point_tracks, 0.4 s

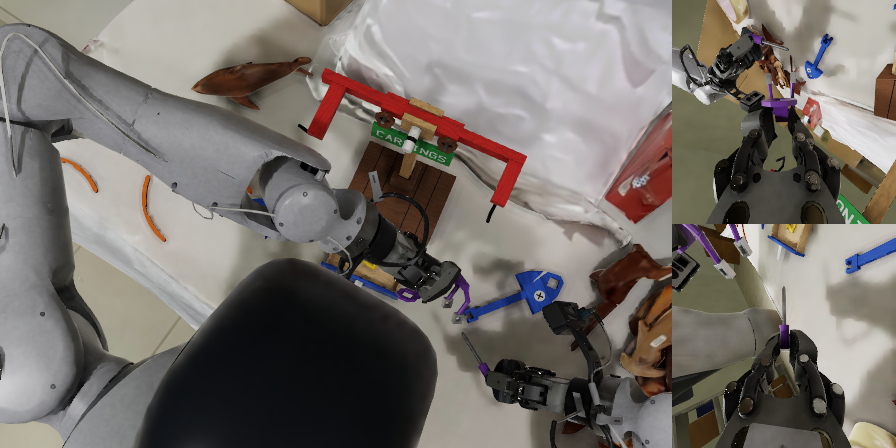R 216 212 1061, -78 -10 62, 61 11 79, 12. L 139 71 1017, 74 42 52, -28 -50 82, 14. Camera 1221, 0 -23 -97
0: (579.2, 399.9, 0.987)
1: (488.6, 379.0, 1.048)
2: (499.2, 377.9, 1.073)
10: (376.3, 240.0, 0.955)
11: (436.7, 270.7, 1.031)
12: (446.9, 285.2, 1.003)

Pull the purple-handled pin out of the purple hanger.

0: (556.8, 411.1, 1.020)
1: (480.9, 390.4, 1.106)
2: (489.4, 382.5, 1.116)
10: (376.2, 240.2, 0.955)
11: (438.6, 273.8, 1.025)
12: (444.6, 282.3, 1.009)
